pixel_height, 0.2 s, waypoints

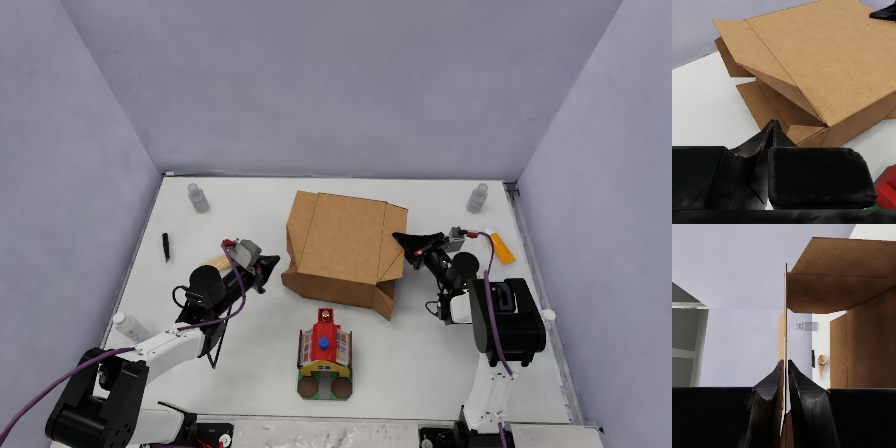R 151 834 533, -53 -3 85, -1 100 3, 3. L -152 815 460, 64 6 77, 77 0 -64, 0. Camera 980, -1 83 56, 100 1 0

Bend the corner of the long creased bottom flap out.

R398238139497496500497 L274258170502498498501
